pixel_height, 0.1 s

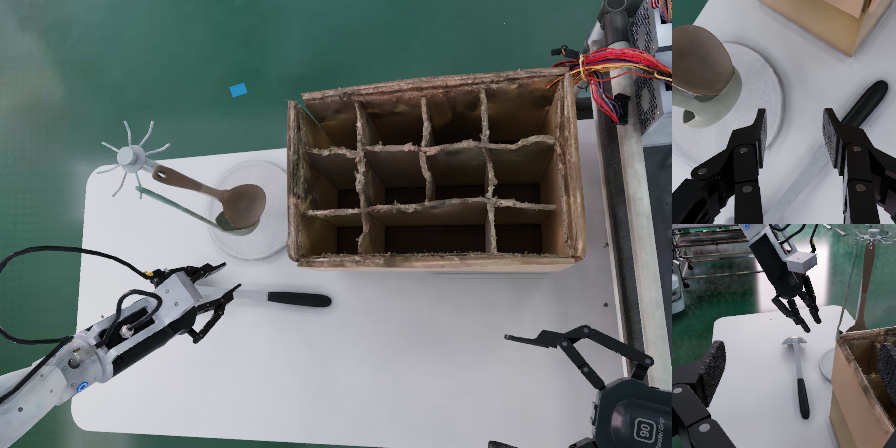R 21 518 -79, -97 13 20, 20 2 98, 95. L -382 761 42, 34 83 45, 58 19 -79, 38. Camera 983, -25 96 16, 97 25 0

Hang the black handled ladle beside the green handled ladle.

L237284200496508508501
